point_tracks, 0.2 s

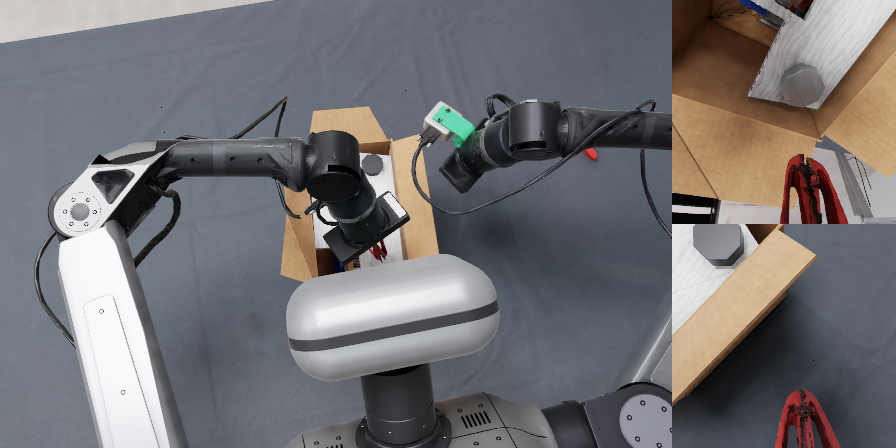R 178 -87 1177, -32 10 94, 63 -72 29, 0. L 62 41 1086, 28 46 84, 83 -56 3, 0. Camera 1287, 0 -37 -93
0: (493.4, 151.8, 1.064)
1: (449.4, 171.5, 1.174)
2: (457.2, 162.3, 1.180)
10: (358.4, 212.8, 0.985)
11: (386.3, 249.5, 1.086)
12: (374.5, 257.5, 1.085)

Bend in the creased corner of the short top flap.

0: (493.5, 151.6, 1.064)
1: (449.5, 171.4, 1.174)
2: (457.3, 162.2, 1.180)
10: (352.9, 221.0, 0.970)
11: (382.8, 254.5, 1.073)
12: (369.2, 259.0, 1.076)
